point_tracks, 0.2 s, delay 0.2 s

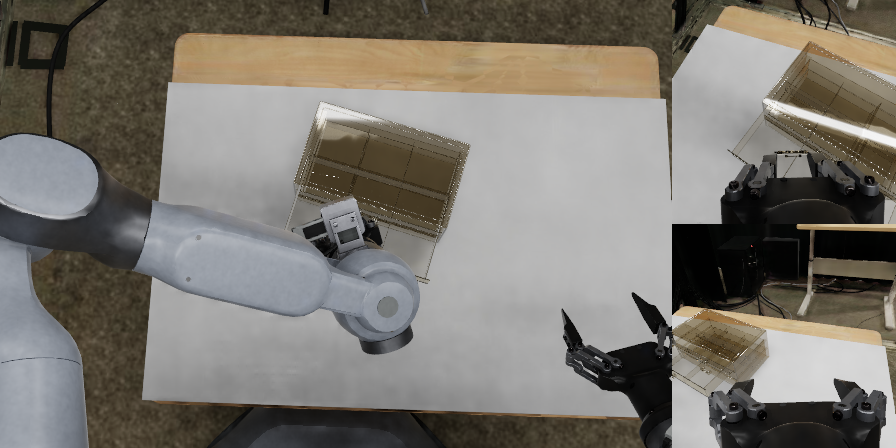R 321 98 1022, -20 -64 74, 97 -22 7, 90. L -1 0 1159, -13 -26 96, 95 -31 4, 34. Camera 1263, 0 -22 -98
0: (644.6, 381.0, 0.933)
1: (555.6, 314.3, 1.018)
2: (641.1, 294.2, 1.026)
10: (347.5, 248.7, 1.045)
11: (353.5, 217.6, 1.161)
12: (316.6, 229.8, 1.158)

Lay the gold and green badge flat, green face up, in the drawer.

10: (347.1, 270.7, 1.056)
11: (362.2, 227.6, 1.164)
12: (328.1, 230.3, 1.165)
